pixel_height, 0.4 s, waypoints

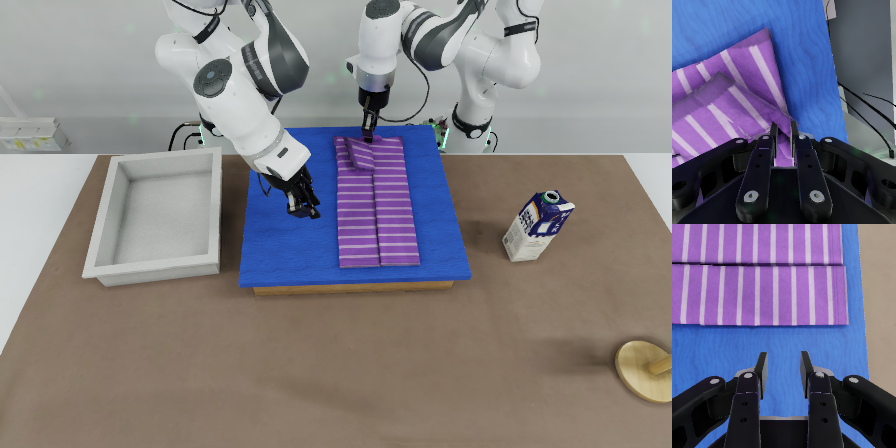R -41 682 529, 41 91 0, 2 -1 -100, 32. L 96 755 830, 0 100 0, 24 0 97, 16. Camera 882, 1 81 58, 100 -1 0

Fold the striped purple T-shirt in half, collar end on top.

R326194183501500493501 L368120135500500500484
